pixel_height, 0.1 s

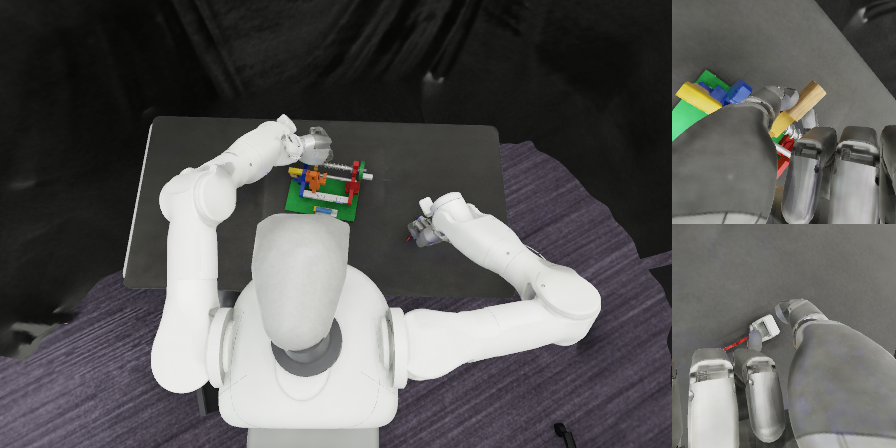R 278 1151 381, -23 66 72, 22 -69 69, 31, tips -40 -79 197, -37 -116 196, -17 -77 100, 3 -78 93, 23 -84 83. L -34 1110 589, 12 72 68, 98 0 -17, 13, tips -41 84 194, -40 105 194, -20 75 101, 1 77 96, 18 80 85. Camera 1240, 1 95 30, 100 -1 0

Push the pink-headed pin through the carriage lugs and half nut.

R424220082493512511501t500500500i500501500 L320147130500500500487t500500500i500500500r500500500l500500500
